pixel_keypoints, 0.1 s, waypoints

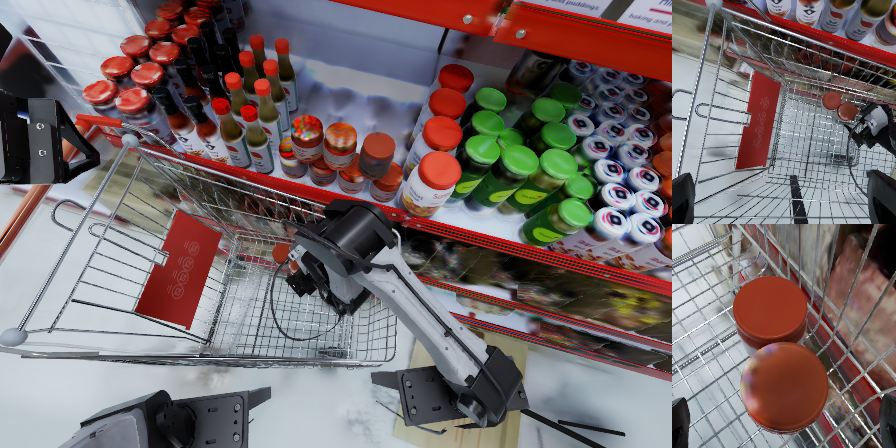R -93 114 822, -52 -16 84, 69 -65 30, 91. L -294 -67 288, -9 -5 99, 100 -3 9, 87. Camera 562, 5 -45 -89

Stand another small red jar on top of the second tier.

R486580520451582516481538518 L087344504261400501152400505
